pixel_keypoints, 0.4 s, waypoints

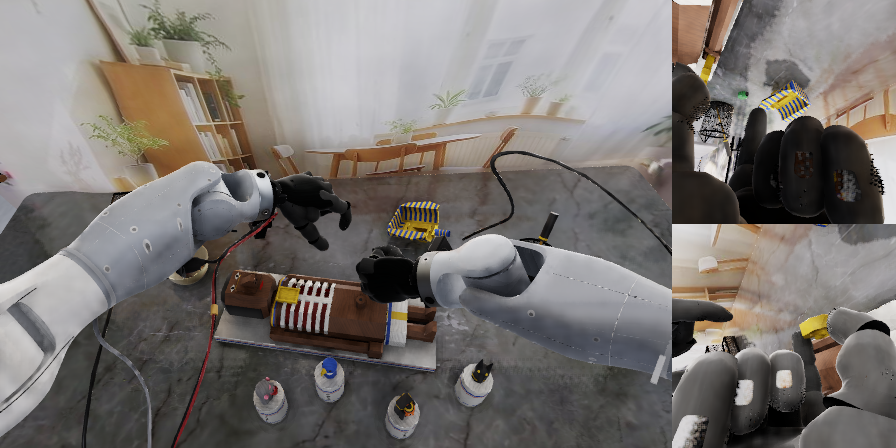R 86 85 732, 13 7 99, 99 9 -14, 23, tips -12 -133 215, 0 -156 196, -6 -114 116, 1 -118 100, 4 -112 83. L -11 20 729, 44 82 35, 57 -56 59, 43, tips -24 141 199, -14 189 192, -14 134 98, -5 130 90, 3 129 80. Camera 711, -2 -66 -75

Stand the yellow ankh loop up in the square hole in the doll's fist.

R545575502531567503561572500t495504501i496493504m500500500l500500500 L463431500503502498485530502t500499500i500501500m500500500
